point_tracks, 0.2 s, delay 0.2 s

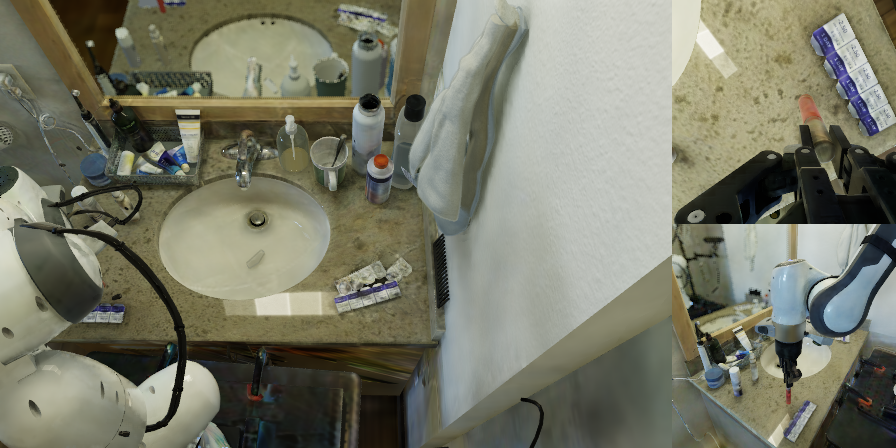R -533 93 1149, 0 46 89, -58 72 -38, 17. Camera 1186, -1 -46 -89
0: (58.4, 243.4, 1.043)
1: (90.4, 261.3, 1.156)
2: (77.2, 274.6, 1.142)

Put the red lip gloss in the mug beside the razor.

0: (54.6, 239.1, 1.028)
1: (85.0, 260.4, 1.139)
2: (77.6, 267.8, 1.131)
